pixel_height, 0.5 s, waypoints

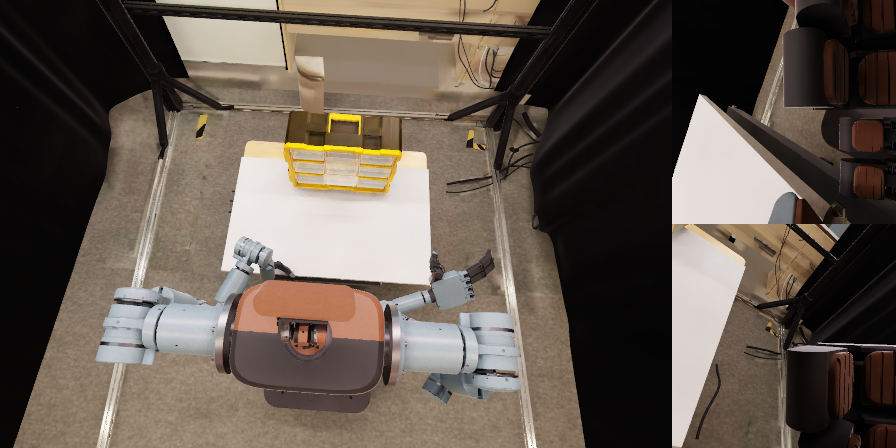R 397 1093 278, 5 63 77, -100 0 6, 145, tips -79 -43 124, -125 -204 91, -101 -217 86, -14 -82 62, 5 -92 53. L -136 1328 256, 95 22 21, -5 80 -60, 27, tips -72 80 102, -72 116 109, -49 126 108, -12 82 60, 8 92 53. Camera 1327, 2 94 34, 100 -2 0

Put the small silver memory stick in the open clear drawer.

R453260234t500500500l500500500 L295278000500500500502t500501499i500500500m500500500r500500501l500500500
